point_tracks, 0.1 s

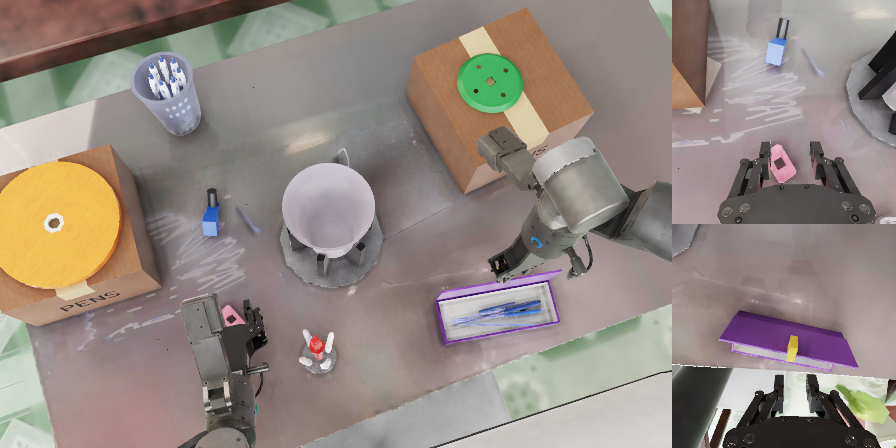R 226 58 927, -1 35 94, 92 -37 15, 21. L -142 120 1002, -11 -56 82, 98 -22 -2, 37. Camera 1045, 0 -28 -96
0: (540.2, 238.0, 0.815)
1: (500.4, 276.2, 0.924)
2: (529.0, 263.8, 0.931)
10: (231.1, 376.4, 0.904)
11: (252.4, 307.5, 1.002)
12: (211.7, 316.4, 1.003)

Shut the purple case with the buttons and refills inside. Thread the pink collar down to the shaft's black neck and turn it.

0: (535.5, 225.8, 0.820)
1: (499.0, 267.1, 0.929)
2: (528.9, 256.0, 0.934)
10: (240.2, 371.8, 0.901)
11: (253.8, 304.3, 1.001)
12: (213.2, 317.6, 1.000)
